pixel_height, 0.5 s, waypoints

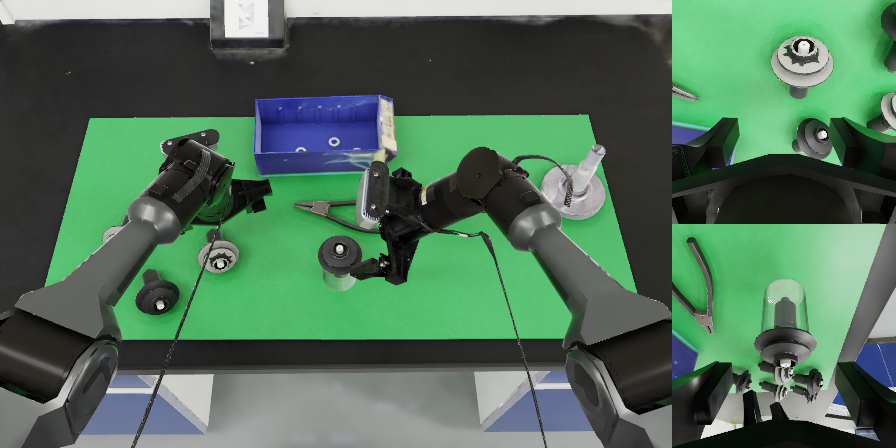R 31 717 384, -64 77 6, -11 -1 -99, 81. L -184 744 443, -11 94 31, -95 -1 -31, 82. Camera 849, -1 87 50, 100 1 0

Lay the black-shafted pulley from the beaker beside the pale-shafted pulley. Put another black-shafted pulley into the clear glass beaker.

R348251098500500500501 L217252069500499499501
